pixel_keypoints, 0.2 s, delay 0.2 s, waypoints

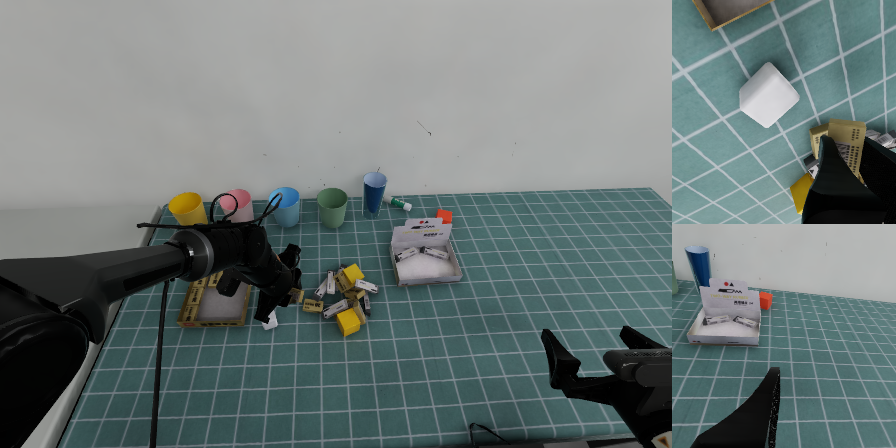R 360 162 429, 7 -47 88, 99 -8 -12, 100. L -88 137 603, 23 48 85, 36 -85 38, 21. Camera 603, 1 -66 -75

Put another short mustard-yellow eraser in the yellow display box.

R826803500 L425560514451587507439606514
